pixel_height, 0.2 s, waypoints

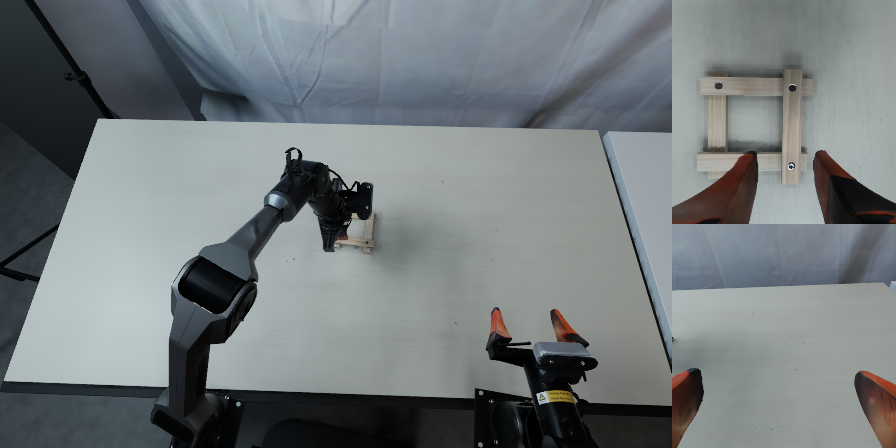R 339 696 127, 4 30 95, 100 6 -6, 99. L 11 789 345, 29 96 -2, -12 1 -99, 34. Camera 872, -1 91 41, 100 1 0

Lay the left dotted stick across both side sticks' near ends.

R528318176 L336225096501501500501
